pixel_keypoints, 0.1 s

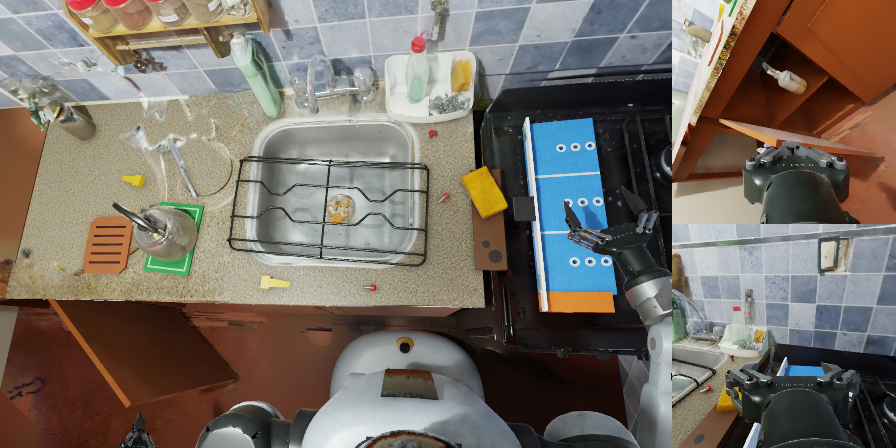R 479 -57 767, -16 -83 53, 96 -25 -10, 102. L -509 494 1064, -32 -48 82, 72 44 54, 0. Camera 1363, -16 -27 -95

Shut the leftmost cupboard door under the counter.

L293852498301792501292788497
